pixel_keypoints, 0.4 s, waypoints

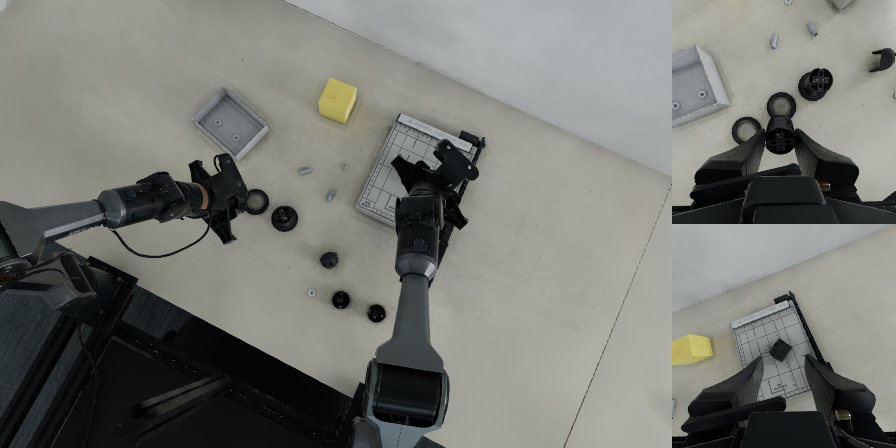R 179 -75 987, 27 -27 92, 71 70 0, 50. L -206 -40 1061, 29 1 96, 42 90 -14, 36. Camera 1101, 0 -19 -98

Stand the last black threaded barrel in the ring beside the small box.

R609431525596406530608463531 L364465499401483500391455498
